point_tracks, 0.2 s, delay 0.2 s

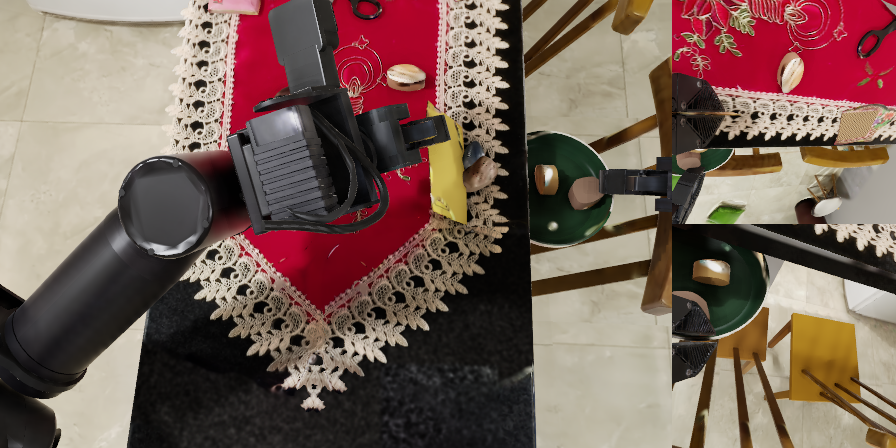R 318 -50 811, -28 -7 96, 96 -3 28, 6. L 103 -96 729, 55 -20 81, 79 -18 -58, 1. Camera 720, -4 -33 -94
0: (690.0, 182.6, 0.696)
1: (601.4, 181.0, 0.807)
2: (620.3, 180.7, 0.814)
10: (376.7, 143.9, 0.631)
11: (443.8, 129.0, 0.723)
12: (425.8, 134.3, 0.735)

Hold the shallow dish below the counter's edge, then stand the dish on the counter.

0: (690.1, 182.7, 0.696)
1: (603.5, 180.9, 0.808)
2: (618.2, 180.8, 0.814)
10: (434.2, 144.5, 0.627)
11: (494.5, 129.8, 0.718)
12: (476.8, 134.7, 0.730)
